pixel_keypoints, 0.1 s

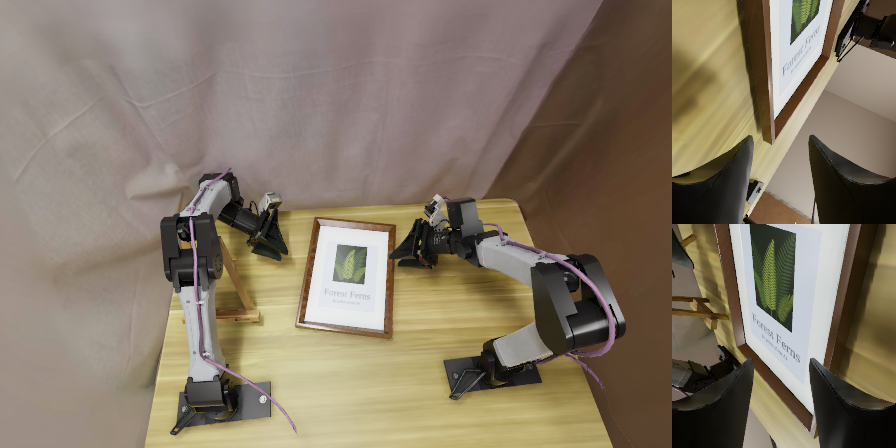R 160 86 918, -75 9 65, 61 47 64, 41. L -143 73 938, 84 45 29, 49 -43 -76, 41. Camera 917, -3 -51 -86

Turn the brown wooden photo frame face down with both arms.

R619557488567546489580563494 L420503505466529499455542507
